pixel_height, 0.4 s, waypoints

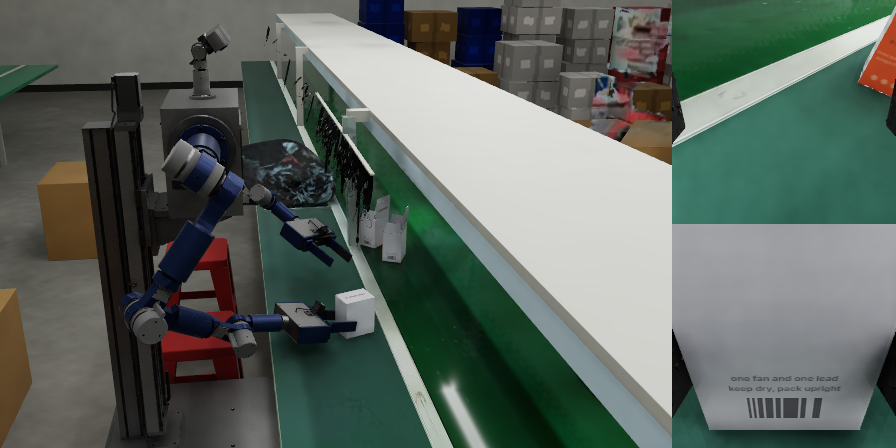R 24 865 1634, 87 21 45, 47 0 -89, 62. L 6 795 1885, 70 38 -60, -58 -19 -79, 85. Camera 902, 0 34 94, 100 0 0

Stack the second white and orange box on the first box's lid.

R345321037500500500495 L325251094507482508501
